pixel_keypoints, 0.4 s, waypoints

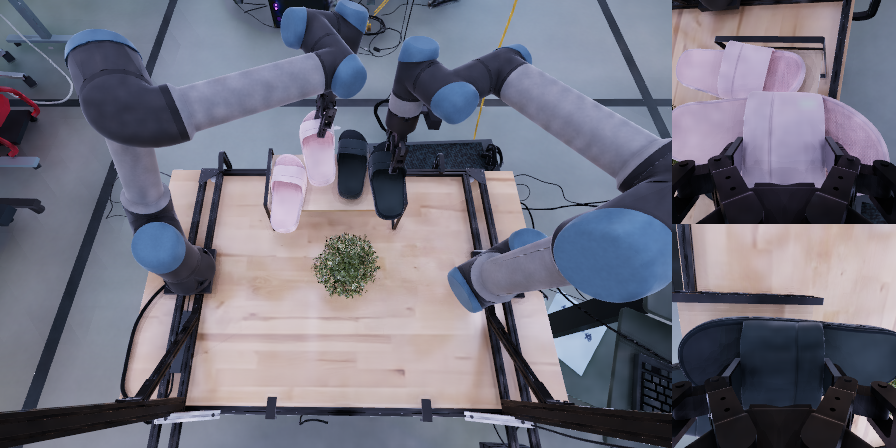R 147 -170 911, -7 62 78, 5 79 -61, 65. L -45 -272 956, -28 66 69, -16 -75 65, 66. Camera 1038, -1 -42 -91

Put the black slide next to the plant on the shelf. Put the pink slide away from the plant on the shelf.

R561373570551417549554433578 L498321565485369546487383574
